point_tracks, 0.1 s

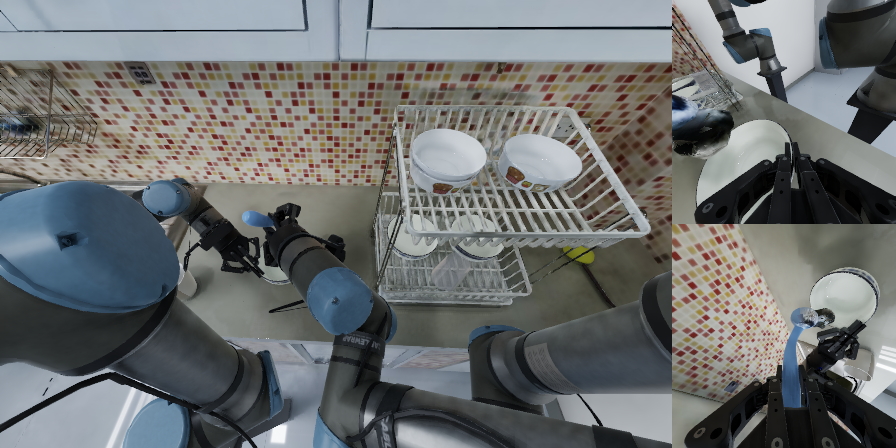R -145 -2 554, -50 -32 81, -38 92 13, 27. L -217 137 703, 65 74 17, -70 67 -23, 7. Camera 758, -2 -57 -82
0: (289.8, 243.7, 0.457)
1: (274.9, 213.3, 0.551)
2: (267.7, 232.6, 0.557)
10: (228.7, 241.6, 0.682)
11: (255.8, 275.9, 0.700)
12: (263.1, 269.1, 0.706)

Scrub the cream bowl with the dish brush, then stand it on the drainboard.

0: (289.8, 243.6, 0.457)
1: (272.8, 218.8, 0.553)
2: (269.7, 227.1, 0.555)
10: (210.2, 236.7, 0.692)
11: (241.2, 267.2, 0.715)
12: (246.3, 261.8, 0.721)
